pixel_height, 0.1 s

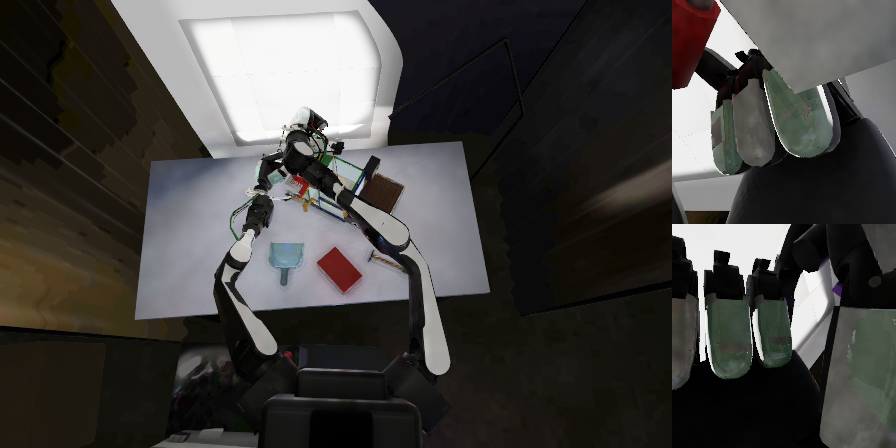R -45 905 599, -1 100 1, 30 1 -96, 17, tips 45 98 72, 49 55 76, 24 79 11, 36 79 -5, 51 78 -21. L -154 1037 624, 66 -65 38, -26 27 93, 17, tips 21 -97 66, 22 -52 69, 16 -78 7, 32 -76 -5, 50 -74 -17. Camera 1191, 0 94 35, 100 -1 0

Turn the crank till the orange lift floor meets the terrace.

R327146285500503499483i500500500 L290159156500500499483t500500500
